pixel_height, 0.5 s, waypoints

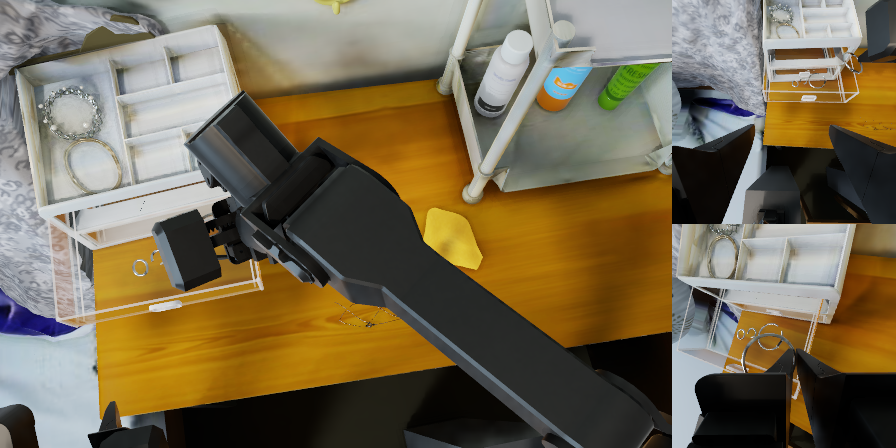R -96 582 179, -44 86 26, 84 30 45, 2. L -213 502 -13, -12 77 63, 98 -1 19, 69. Camera 754, 0 96 29, 100 0 0

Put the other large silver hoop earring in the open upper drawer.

R186235124499504470498 L066426252500500500501
